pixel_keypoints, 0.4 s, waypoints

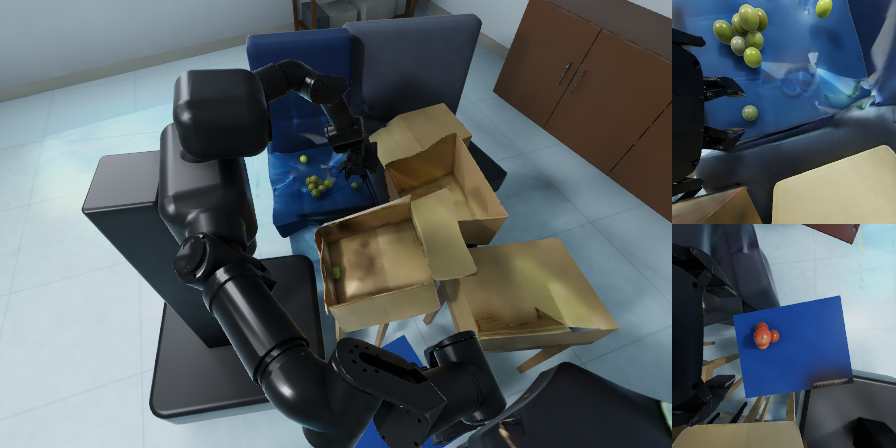R 209 427 818, -1 60 80, -30 -77 57, 105. L 80 -186 1461, 1 45 89, 100 3 -3, 52. Camera 1126, 0 -60 -80

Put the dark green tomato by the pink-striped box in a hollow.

R601756500 L520419526529444523510442524
